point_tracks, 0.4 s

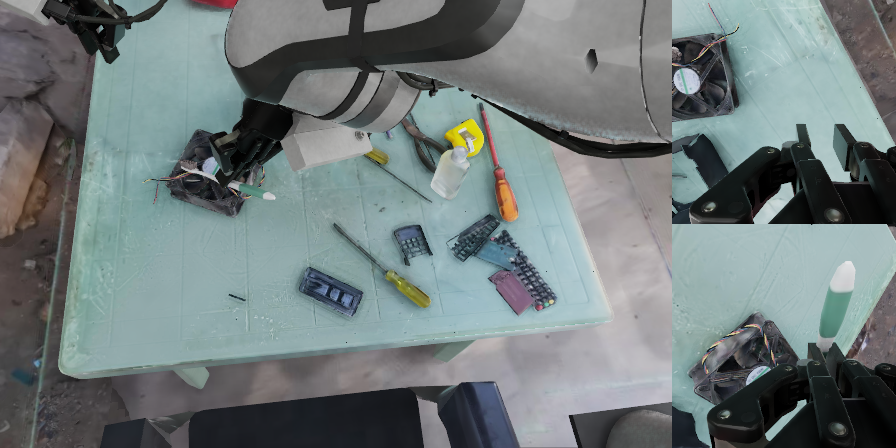R -147 -66 652, -57 54 62, -60 25 -76, 11. L -331 -246 664, -7 43 90, -89 -43 14, 28. Camera 704, 7 -43 -90
0: (270.9, 116.5, 0.578)
1: (237.7, 173.9, 0.664)
2: (220.3, 177.7, 0.640)
10: (61.5, -29.6, 0.556)
11: (86.2, 42.1, 0.667)
12: (114.4, 55.1, 0.661)

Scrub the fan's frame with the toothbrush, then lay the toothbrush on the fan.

0: (251.5, 112.2, 0.600)
1: (222.4, 152.5, 0.697)
2: (212.5, 158.4, 0.685)
10: (45.7, -45.4, 0.545)
11: (72.9, 29.9, 0.657)
12: (101.6, 43.0, 0.650)
